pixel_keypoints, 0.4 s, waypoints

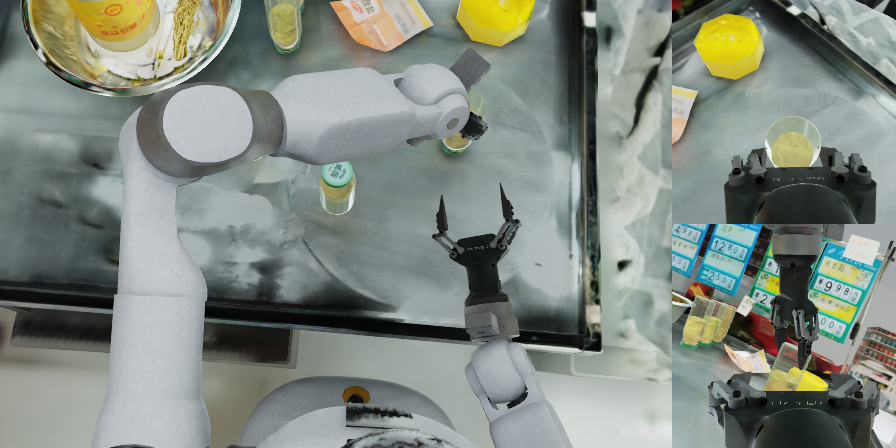R 220 -55 1165, -9 -96 25, 92 -18 -36, 95. L 218 -187 1208, 33 -10 94, 71 68 -18, 62. Camera 1263, 0 -25 -97

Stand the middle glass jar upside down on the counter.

R643559503600457486666449523 L613334506635352508618328502
